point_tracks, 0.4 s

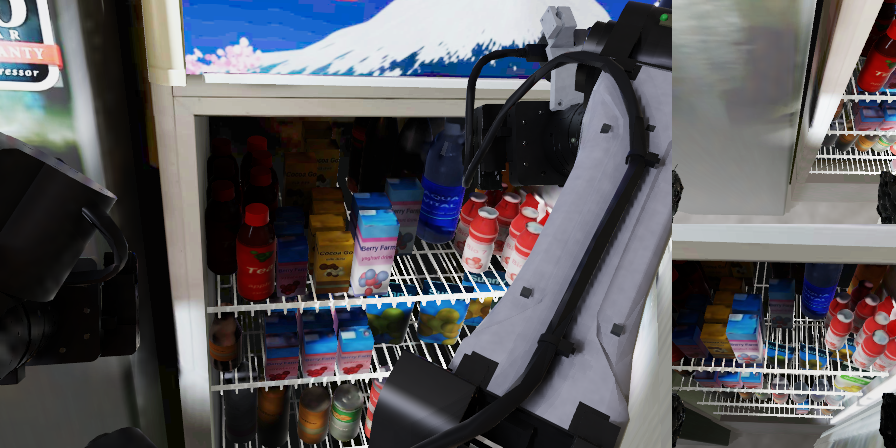R 168 -63 546, -22 0 98, 98 -4 22, 94. L -214 53 442, -19 -2 98, 98 -3 19, 94. Camera 529, 8 -83 -55
0: (602.7, 137.6, 0.429)
1: (460.2, 156.5, 0.534)
2: (571.8, 154.9, 0.559)
10: (-10.5, 324.5, 0.325)
11: (130.5, 291.0, 0.453)
12: (-32.5, 298.5, 0.431)

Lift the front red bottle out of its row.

10: (64.8, 284.3, 0.354)
11: (173.1, 259.7, 0.484)
12: (21.7, 266.8, 0.459)
